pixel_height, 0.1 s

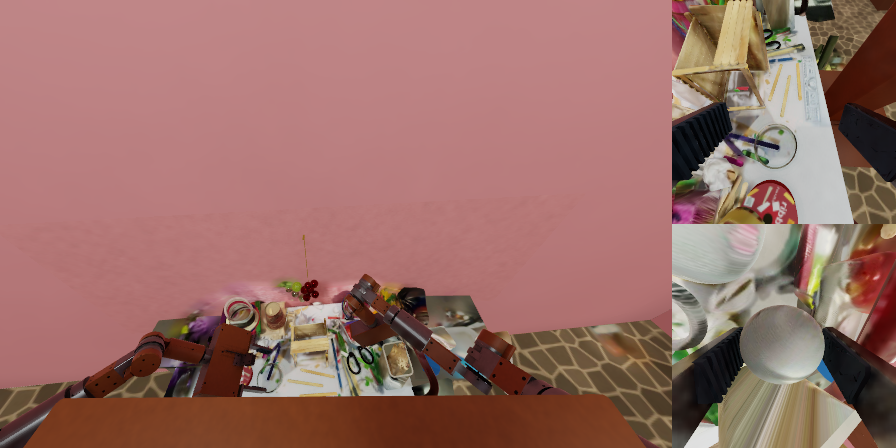R 198 828 328, 51 86 -3, 86 -50 13, 58. L -200 735 215, 71 71 3, 5 0 -100, 88. Base. Camera 871, 0 66 75, 100 -1 0

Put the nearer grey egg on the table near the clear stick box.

R391340051500500500496 L264369136500500500499 B500500500
